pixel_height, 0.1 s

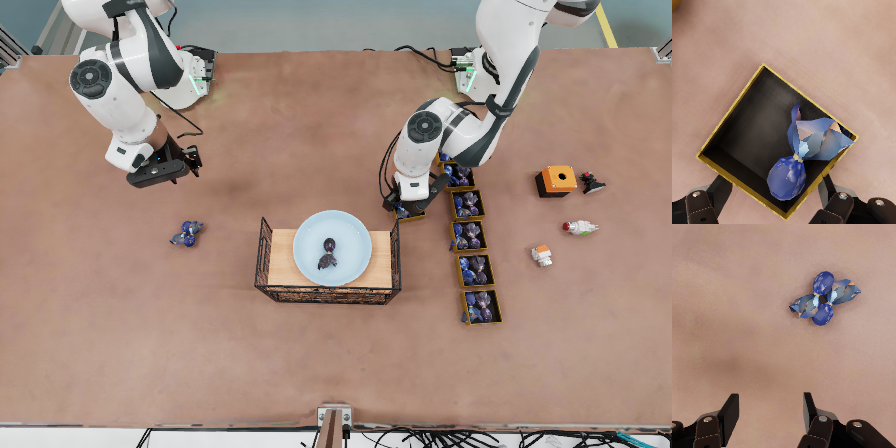R -414 783 429, 0 100 0, -95 0 -32, 57. L 169 918 420, 0 100 0, -67 0 -74, 75. Camera 934, -2 94 35, 100 2 0

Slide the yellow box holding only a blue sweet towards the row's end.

R185176152500500500499 L409211013497497501499
